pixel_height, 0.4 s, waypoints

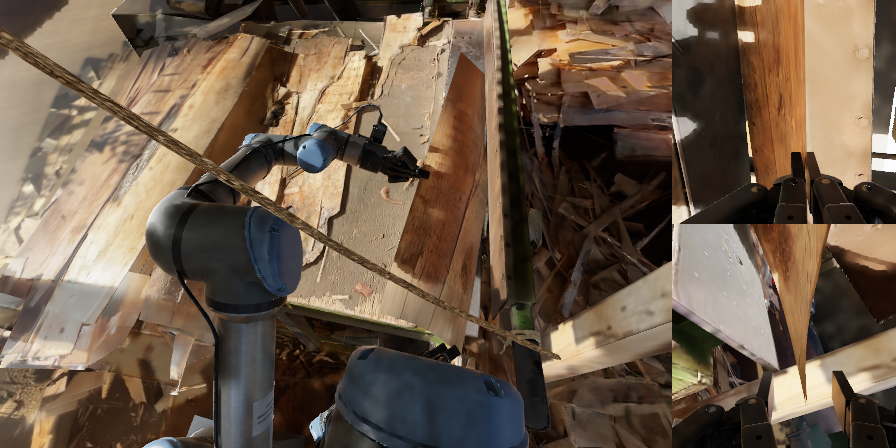R 149 773 136, 84 12 52, 31 -91 -29, 41. L 148 695 555, 92 24 -32, 23 -97 -7, 4. Camera 861, -10 85 52, 99 12 0

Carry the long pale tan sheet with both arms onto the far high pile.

R450348088502497499501 L424175166500500500497
